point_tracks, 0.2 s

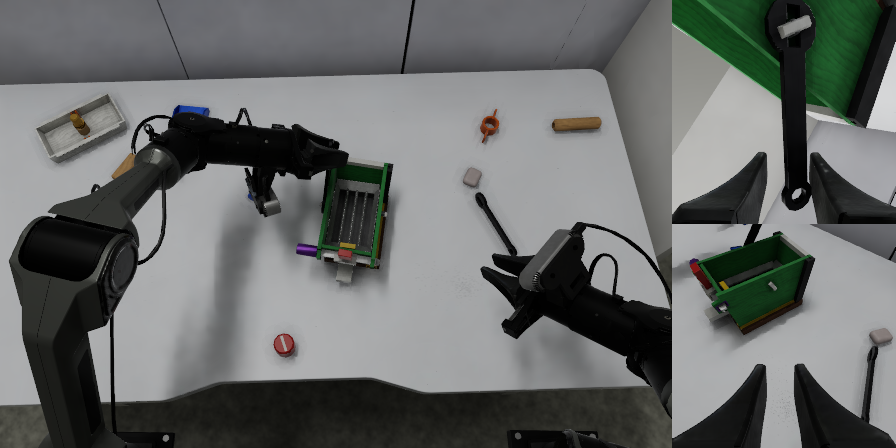R 217 60 735, -62 -32 72, 68 -67 29, 18. L -3 -105 816, 90 1 43, -35 -53 77, 30. Camera 853, -1 -40 -92
0: (579.6, 306.1, 0.649)
1: (487.8, 278.2, 0.730)
2: (504.6, 258.6, 0.741)
10: (256.9, 148.4, 0.765)
11: (328.4, 147.0, 0.835)
12: (340.2, 161.5, 0.796)

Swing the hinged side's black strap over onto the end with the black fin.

10: (256.4, 143.3, 0.785)
11: (328.4, 141.6, 0.850)
12: (339.7, 149.0, 0.806)
